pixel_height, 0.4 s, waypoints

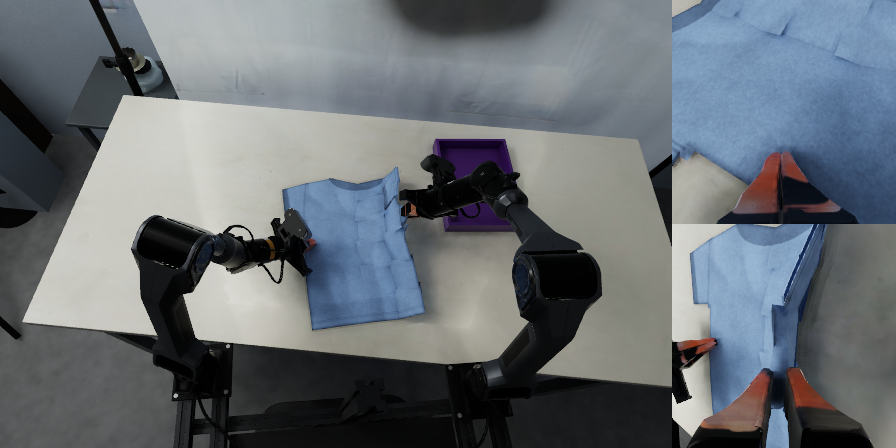R 185 822 456, -55 82 16, 84 55 4, 11. L -44 938 423, 63 68 39, 52 0 -85, 0. Camera 952, 2 89 46, 100 -2 0

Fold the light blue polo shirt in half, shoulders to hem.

R410215111499500504489 L309245010497499503500
